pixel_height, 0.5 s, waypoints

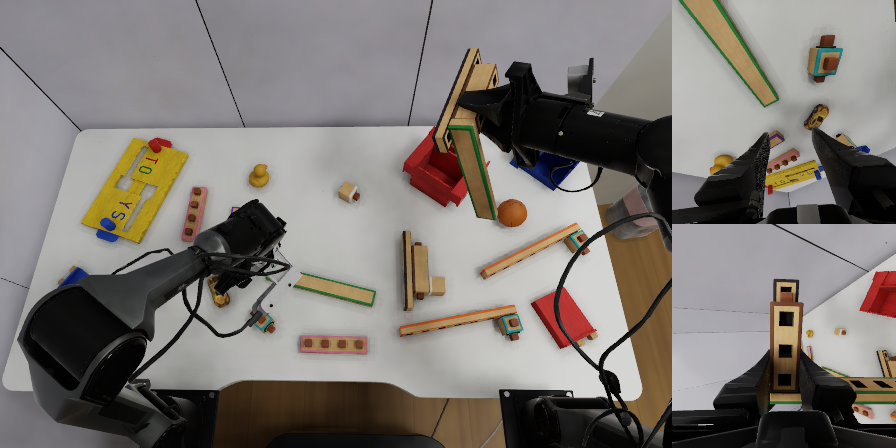R 163 463 364, -71 40 59, 38 91 -15, 31. L -188 761 251, -26 96 8, -58 -9 -81, 55. Camera 854, -3 92 40, 100 4 0

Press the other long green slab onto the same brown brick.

R473109391500500500469 L343287056483458442501
